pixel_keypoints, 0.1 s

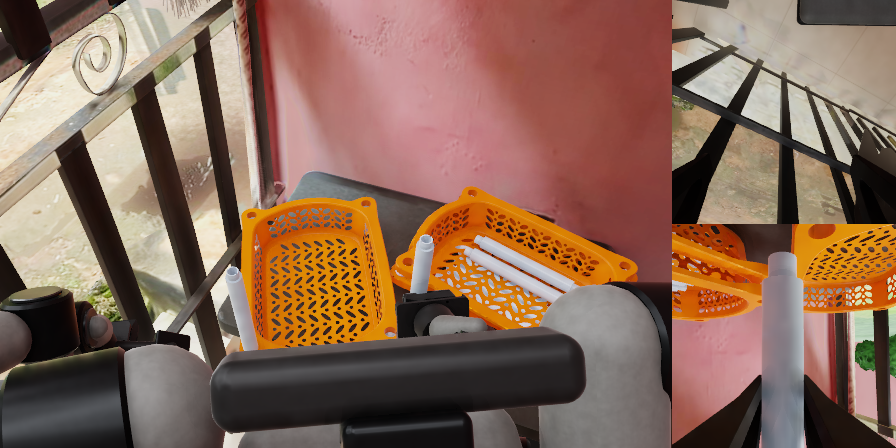R 125 115 938, -12 -24 96, -99 10 -10, 24. L -285 223 798, 2 71 71, 9 70 -70, 88. Camera 948, -1 -70 -72

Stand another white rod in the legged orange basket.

R599665508583615505570618508 L256677500
